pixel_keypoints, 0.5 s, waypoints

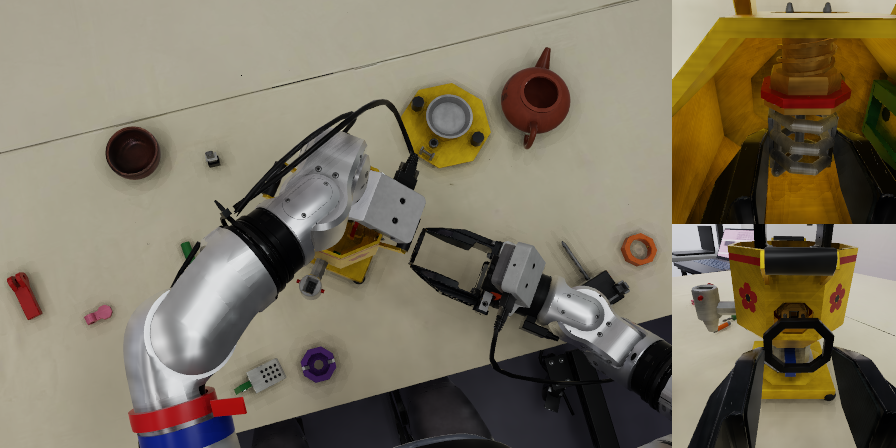R 97 29 749, -92 -38 9, 39 -90 18, 38. L -4 -13 753, 1 22 98, -36 91 -20, 33. Camera 833, 0 -21 -98

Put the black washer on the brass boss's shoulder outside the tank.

R697606500587554505595528495 L505441498501499503508473494
